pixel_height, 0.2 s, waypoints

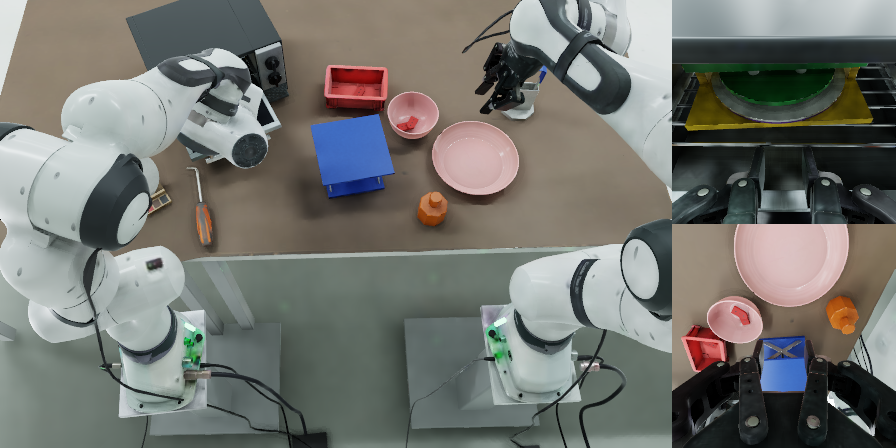R 286 935 707, -35 94 -3, 10 1 -100, 41. L -288 1070 826, -36 52 77, 91 0 42, 30. Camera 1165, -1 91 42, 100 1 0

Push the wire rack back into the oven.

R484100230500500500501 L214089103503500501500
